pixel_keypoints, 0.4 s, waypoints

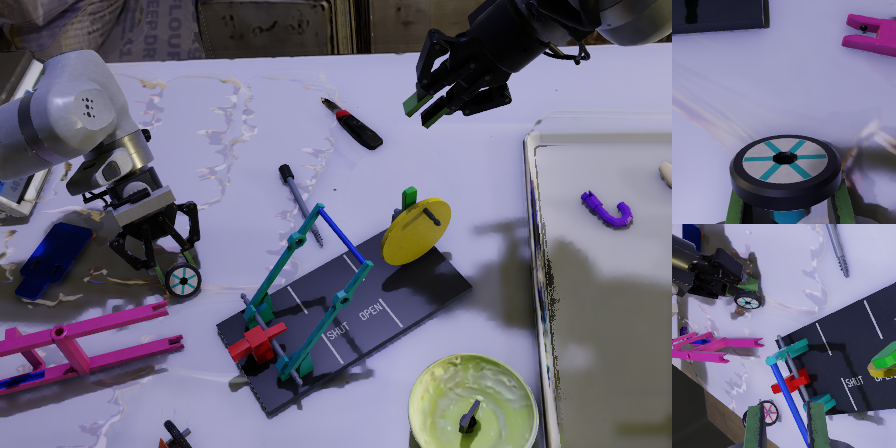R 105 -140 829, -64 50 58, 77 41 50, 23. L -239 75 1032, 37 89 28, -86 44 -26, 42. Camera 846, -9 -62 -78

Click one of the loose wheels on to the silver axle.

R662233500572315499599343501 L308468500327587500361561499
